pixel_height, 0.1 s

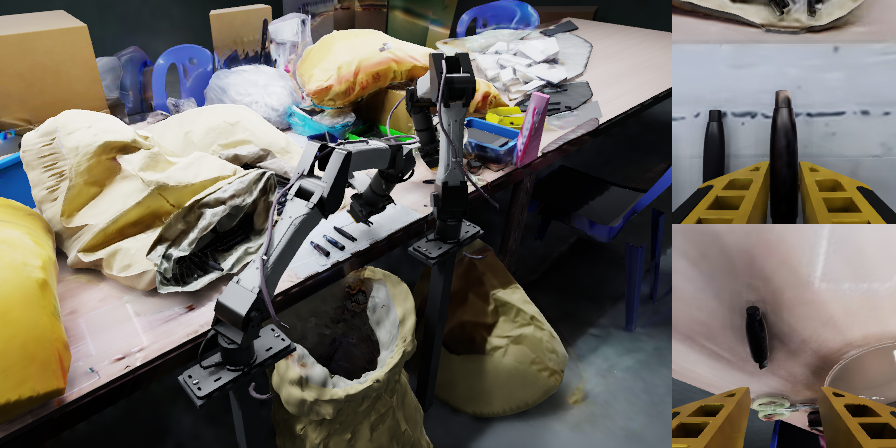R 304 675 1404, 30 95 6, -6 -5 100, 40. L 67 691 1118, -32 86 40, 76 -2 65, 16. Camera 736, 0 54 84, 100 0 0

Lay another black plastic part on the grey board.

R432178021493503499501 L358225021496500502484
